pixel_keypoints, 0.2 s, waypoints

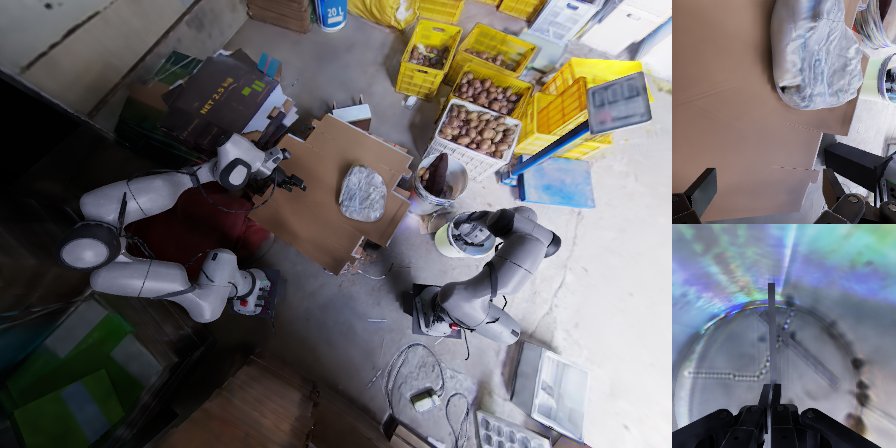R 802 118 1403, -8 43 90, -99 -9 -4, 4. L -169 -153 939, 55 34 76, 79 6 -60, 88. Camera 1476, -3 -26 -97

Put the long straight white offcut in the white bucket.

R627516516618525516616525516 L443429500471449500455450500
